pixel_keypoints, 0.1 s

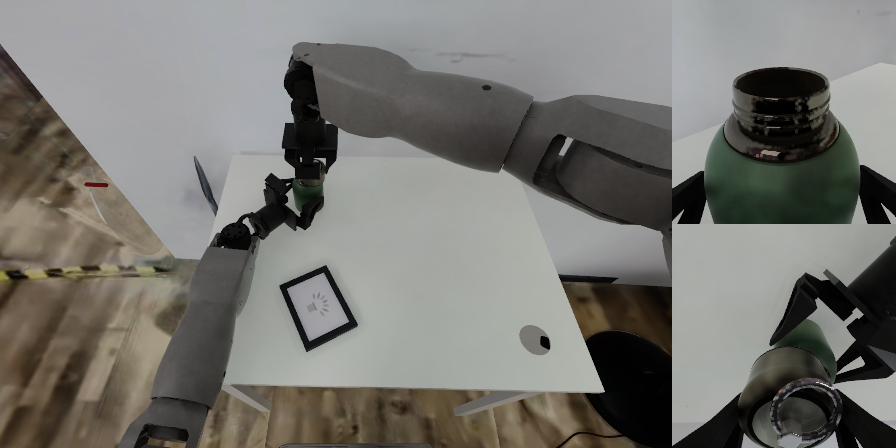R -48 -117 696, -1 56 83, -100 -2 0, 53. L -72 -82 817, 68 -57 46, 73 56 -38, 89. Camera 681, 0 -57 -82

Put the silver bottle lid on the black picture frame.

R488383466497450470482448472 L431494494485473492452435496
